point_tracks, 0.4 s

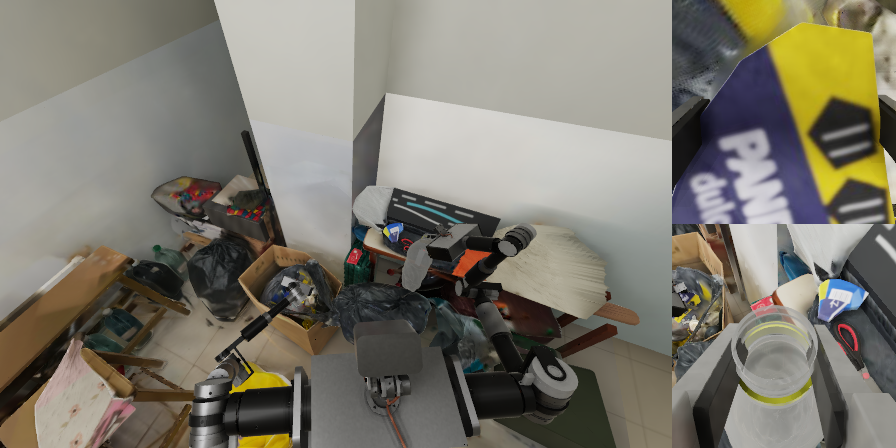R 314 50 976, -43 -3 90, 79 -49 37, 24. L -188 327 1502, 3 19 98, 92 37 -9, 63. Camera 1476, -3 -63 -77
0: (454.2, 241.2, 0.868)
1: (422.0, 241.6, 0.968)
2: (430.4, 235.2, 0.984)
10: (297.4, 285.6, 1.384)
11: (308.1, 288.0, 1.498)
12: (293.9, 281.9, 1.506)

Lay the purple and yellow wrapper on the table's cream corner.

0: (454.2, 241.2, 0.868)
1: (422.4, 241.2, 0.969)
2: (429.9, 235.6, 0.983)
10: (297.3, 283.9, 1.376)
11: (307.9, 286.4, 1.490)
12: (294.1, 280.5, 1.498)
